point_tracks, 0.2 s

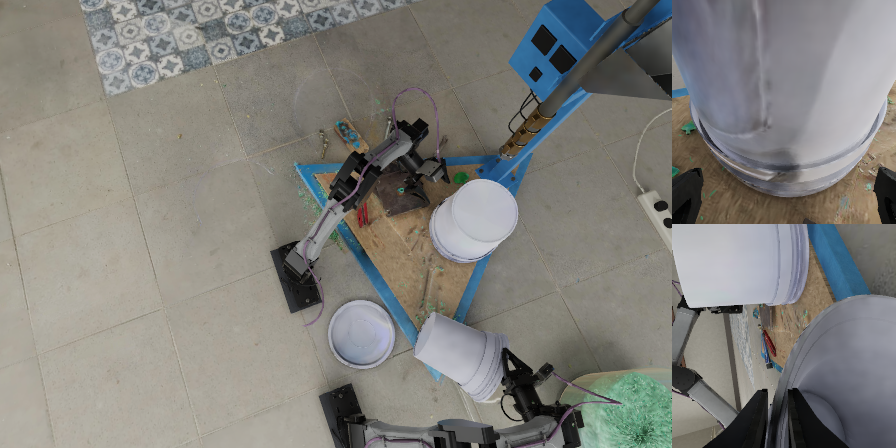R 446 341 1053, -21 -78 58, 9 58 81, 10. L 309 -104 1231, 67 72 18, -69 69 -19, 88. Camera 1262, 0 -27 -96
0: (528.0, 401.7, 0.983)
1: (507.1, 352.2, 1.041)
2: (504.3, 355.8, 1.065)
10: (411.7, 160.9, 1.209)
11: (425.1, 202.1, 1.221)
12: (447.8, 178.4, 1.241)

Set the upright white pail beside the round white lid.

0: (527.5, 400.3, 0.986)
1: (505.6, 352.0, 1.049)
2: (503.9, 354.4, 1.066)
10: (411.7, 161.3, 1.211)
11: (425.1, 202.6, 1.220)
12: (447.7, 179.0, 1.243)
